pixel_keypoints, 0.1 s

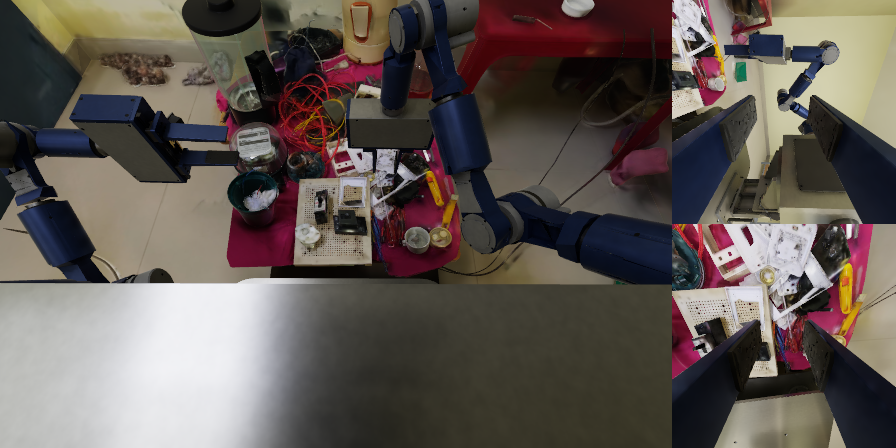R 109 -130 643, 8 37 93, 99 5 -11, 38. L -174 -121 455, 100 2 1, 2 -40 -92, 50. Base. Head 0 66. Camera 723, 0 -41 -91

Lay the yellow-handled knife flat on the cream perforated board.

R555362508539415506561416508 B500500500
